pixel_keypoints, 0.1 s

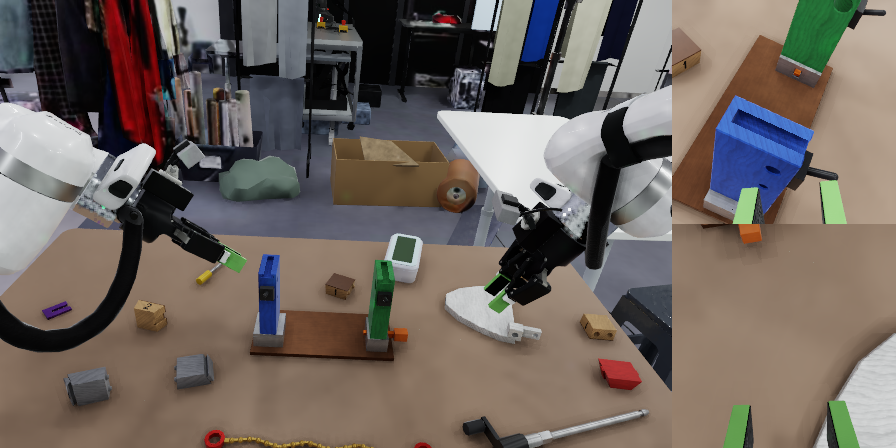R 271 122 801, -54 71 46, 12 -47 87, 41. L -157 54 719, 75 50 42, 40 16 -90, 33. Camera 593, 6 -87 -49

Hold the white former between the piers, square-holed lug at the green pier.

R727524492682615501676586495 L325470458406530469396526464
